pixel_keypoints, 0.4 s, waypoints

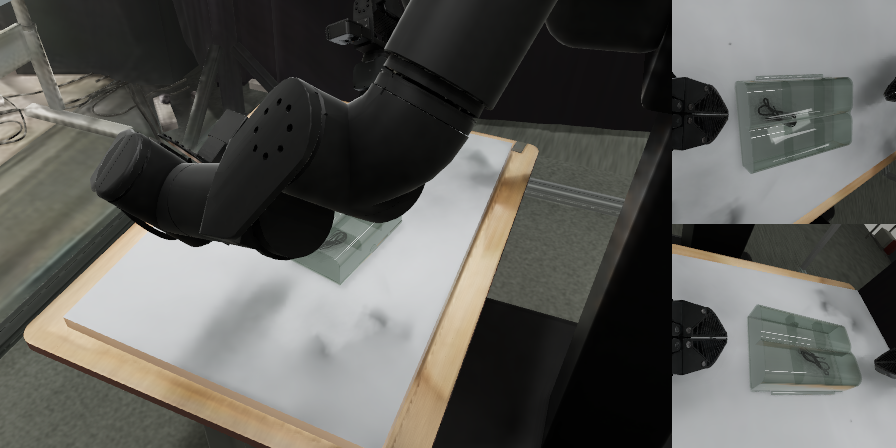R 73 -127 1098, 3 99 -11, -80 9 60, 2. L -93 33 924, 51 36 78, 70 36 -62, 2. Camera 700, 0 -75 -66

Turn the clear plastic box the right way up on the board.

R536294500544392502537395499 L383488506440538505432531503
